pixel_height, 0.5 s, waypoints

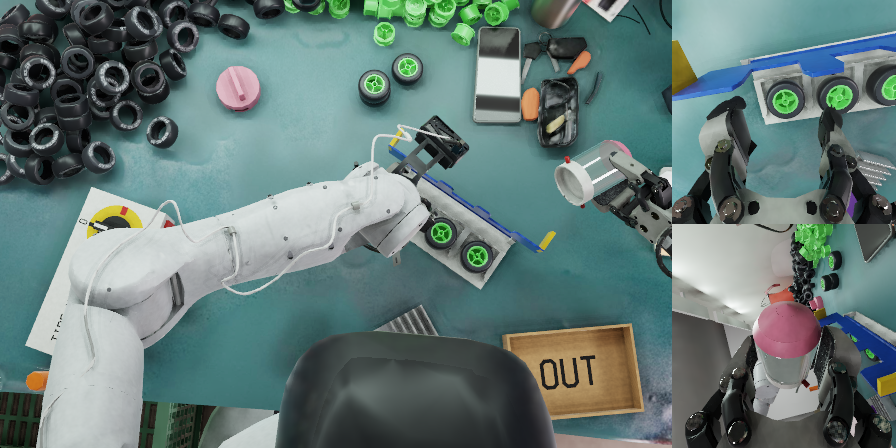R 365 1092 264, -65 17 74, -3 97 -25, 60. L 111 1224 250, 24 94 25, 72 0 -70, 65. Camera 1299, 0 99 17, 100 0 0

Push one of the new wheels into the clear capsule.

R610167213429518584459 L410199075500500500501
